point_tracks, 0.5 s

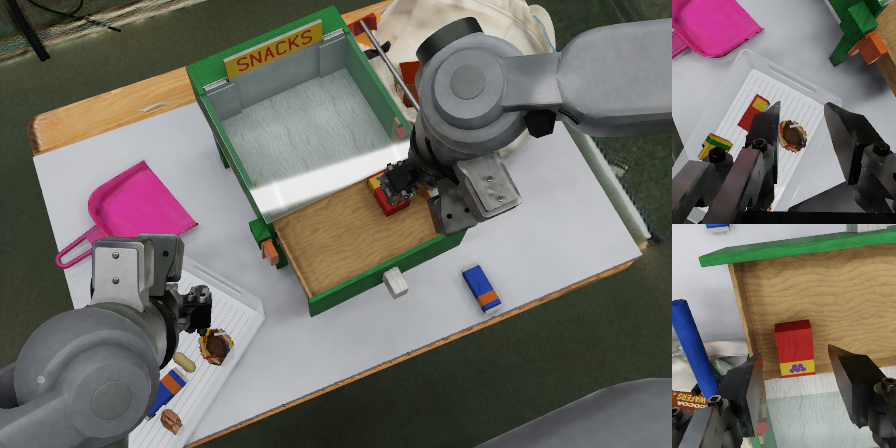R 92 -39 869, -8 22 97, -89 42 -17, 46. L -165 73 791, 3 -13 99, 100 4 -2, 30. Camera 979, 0 -39 -92
0: (431.9, 162.2, 0.752)
1: (434.2, 181.3, 0.875)
2: (387.1, 203.3, 0.863)
10: (158.6, 316.9, 0.672)
11: (210.5, 290.3, 0.791)
12: (166.0, 288.3, 0.792)

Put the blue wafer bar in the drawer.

0: (482.0, 196.9, 0.721)
1: (477.7, 211.4, 0.844)
2: (428.7, 234.6, 0.832)
10: (158.8, 316.8, 0.672)
11: (211.3, 290.2, 0.791)
12: (165.6, 288.1, 0.792)
